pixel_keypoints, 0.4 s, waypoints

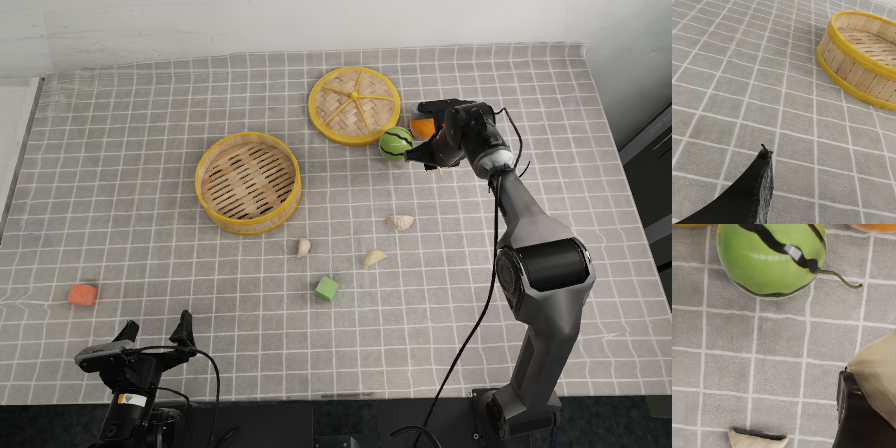R 199 -127 892, -4 14 99, 99 -12 5, 17. L -307 172 752, -2 -69 72, 96 -21 -18, 100. Camera 872, -1 -38 -92

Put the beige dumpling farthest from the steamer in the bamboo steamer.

R590373453566399459580393461
